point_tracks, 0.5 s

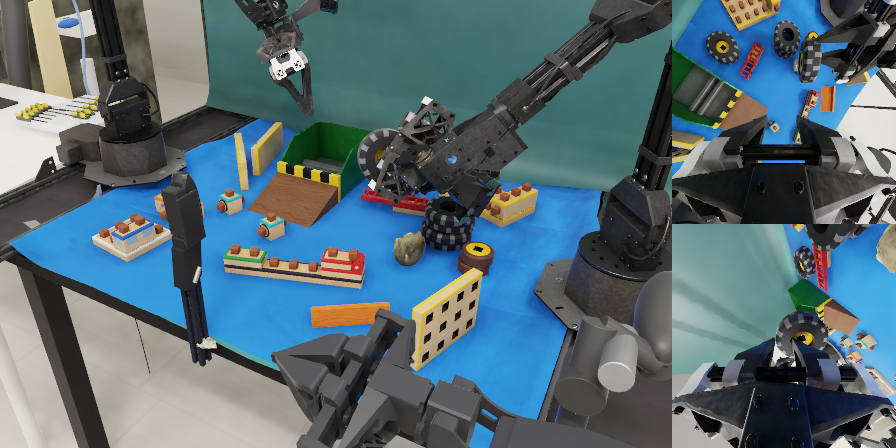R 98 -127 897, -11 -29 95, -53 83 19, 25. L -46 -192 942, 44 84 31, 10 29 -95, 47. Camera 546, 0 -86 -51
0: (418.1, 156.0, 0.783)
1: (407.1, 129.4, 0.893)
2: (391.1, 154.1, 0.902)
10: (272.5, 36.4, 0.905)
11: (308.9, 108.1, 0.910)
12: (306.7, 104.0, 0.974)

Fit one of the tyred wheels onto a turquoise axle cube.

0: (427.7, 157.2, 0.777)
1: (410.5, 137.5, 0.889)
2: (403.2, 148.6, 0.892)
10: (272.6, 36.2, 0.905)
11: (309.0, 107.9, 0.910)
12: (306.7, 103.8, 0.974)
